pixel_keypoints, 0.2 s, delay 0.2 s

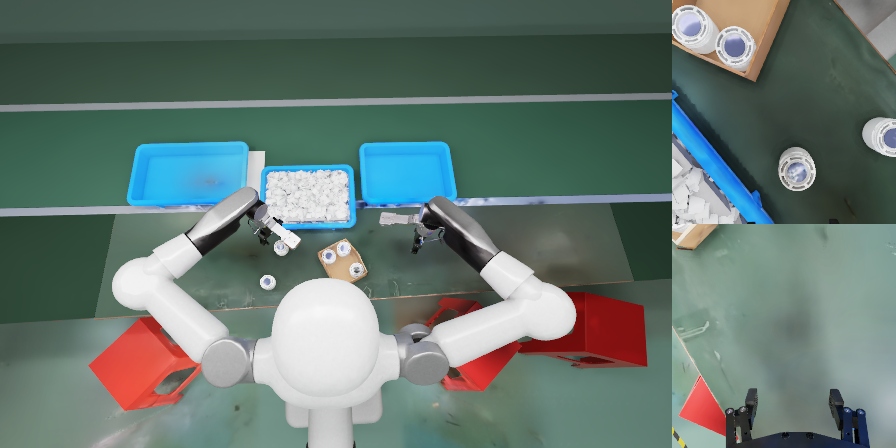R 284 56 1152, 0 31 95, 25 -92 30, 68. L -229 36 1176, 8 36 93, -59 77 -25, 69. Camera 1273, 1 -32 -95

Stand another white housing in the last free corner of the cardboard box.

R587510500577545498581506502 L435514542433539541450516538
